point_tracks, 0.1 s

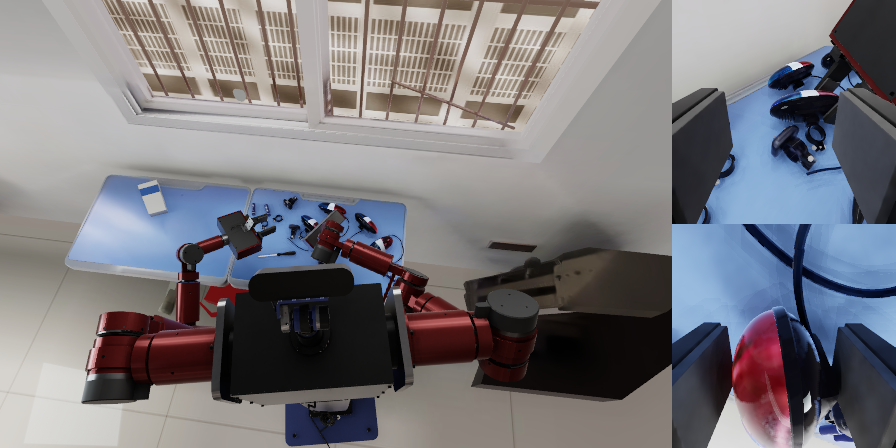R -64 25 1389, -22 6 97, -71 68 -20, 43. L -229 0 1290, 80 -33 50, 56 72 -41, 45. Camera 1267, -1 -47 -88
0: (324.5, 229.4, 1.272)
1: (324.5, 225.0, 1.395)
2: (312.1, 236.9, 1.383)
10: (234.4, 236.2, 1.229)
11: (272.5, 231.0, 1.276)
12: (263.1, 216.9, 1.303)

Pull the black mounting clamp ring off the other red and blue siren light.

0: (324.5, 228.3, 1.266)
1: (320.2, 228.1, 1.384)
2: (316.2, 231.9, 1.380)
10: (235.1, 236.0, 1.227)
11: (273.2, 231.5, 1.276)
12: (263.8, 217.1, 1.303)
